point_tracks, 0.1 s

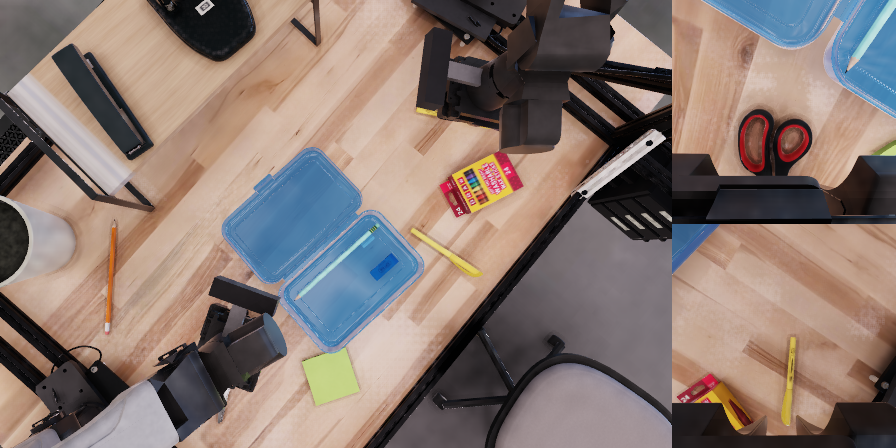R 217 -170 658, -24 0 97, 13 -99 3, 30. L -161 220 691, 4 1 100, 94 33 -4, 49. Camera 723, 1 -6 -100
0: (531.5, 89.3, 0.541)
1: (476.1, 129.1, 0.657)
2: (480.1, 97.0, 0.659)
10: (210.7, 389.2, 0.571)
11: (255.6, 368.7, 0.689)
12: (215.3, 353.7, 0.692)

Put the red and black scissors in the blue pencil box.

0: (531.3, 82.3, 0.547)
1: (473.9, 123.8, 0.661)
2: (479.3, 92.7, 0.664)
10: (211.2, 385.4, 0.579)
11: (253.5, 366.5, 0.698)
12: (213.4, 352.3, 0.699)
